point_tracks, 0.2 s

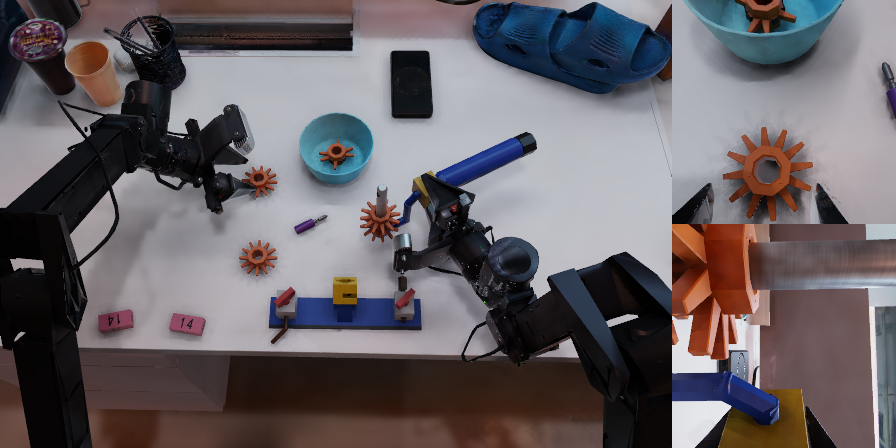R 131 -52 867, -48 -77 42, -4 -46 -89, 34. L -143 -78 945, 69 13 72, 32 83 -46, 49. Camera 843, -3 -46 -89
0: (475.4, 254.0, 0.816)
1: (425.3, 197.5, 0.891)
2: (428.9, 178.1, 0.843)
10: (177.4, 158.6, 0.859)
11: (250.2, 191.8, 0.929)
12: (239.0, 157.0, 0.960)

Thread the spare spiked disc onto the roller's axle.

0: (475.4, 254.0, 0.816)
1: (425.7, 195.6, 0.886)
2: (428.5, 180.1, 0.848)
10: (184.6, 154.2, 0.873)
11: (254.2, 192.3, 0.939)
12: (248.8, 158.8, 0.968)
